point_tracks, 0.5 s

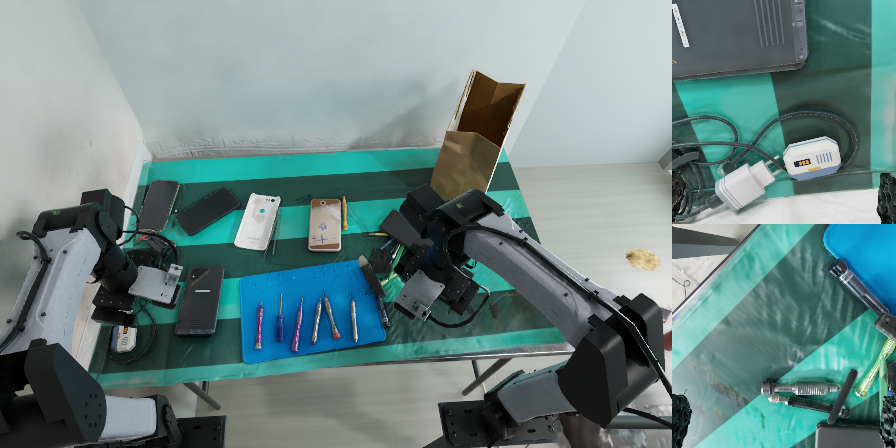R 177 132 784, -1 58 81, -78 -51 36, 93. L -364 144 778, 0 57 82, -12 81 -57, 93. Camera 864, 0 -56 -83
0: (443.6, 261.3, 0.687)
1: (456.1, 311.0, 0.764)
2: (404.4, 276.8, 0.805)
10: (114.2, 269.8, 0.680)
11: (130.2, 329.5, 0.746)
12: (153.6, 273.9, 0.810)

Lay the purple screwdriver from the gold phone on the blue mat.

0: (443.8, 261.0, 0.690)
1: (456.9, 309.3, 0.769)
2: (405.3, 275.0, 0.809)
10: (114.3, 269.8, 0.680)
11: (130.2, 329.6, 0.746)
12: (153.7, 273.9, 0.810)
